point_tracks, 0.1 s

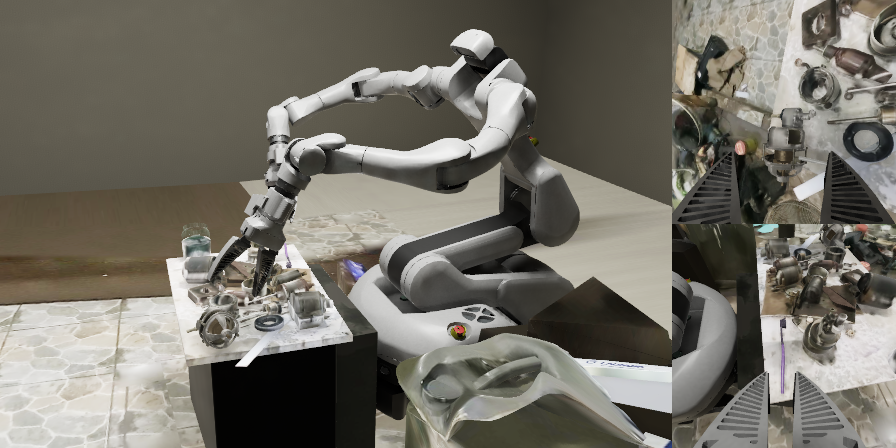R -159 -17 2173, 9 95 -30, -99 5 -14, 33. L -234 138 1621, -49 86 11, 74 34 58, 114. Camera 823, 0 -94 -34
0: (281.8, 182.2, 2.209)
1: (292.9, 218.2, 2.177)
2: (275.9, 219.0, 2.169)
10: (258.9, 239.0, 1.608)
11: (257.3, 292.5, 1.660)
12: (209.3, 275.3, 1.582)

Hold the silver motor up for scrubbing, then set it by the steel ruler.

done
